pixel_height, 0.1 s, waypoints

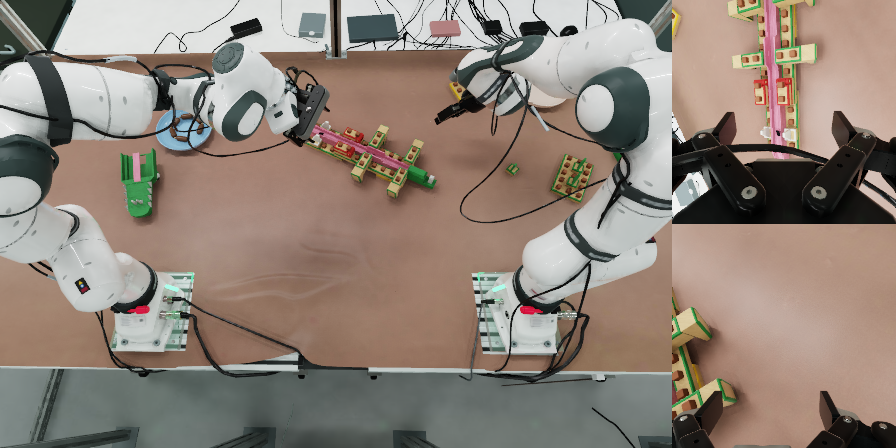R 336 969 821, -40 89 22, 82 24 52, 88. L -61 806 662, 44 87 24, -47 44 -76, 88. Camera 1087, -2 91 42, 100 2 0

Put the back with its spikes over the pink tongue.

R483120113475529498499 L320126282500500500501
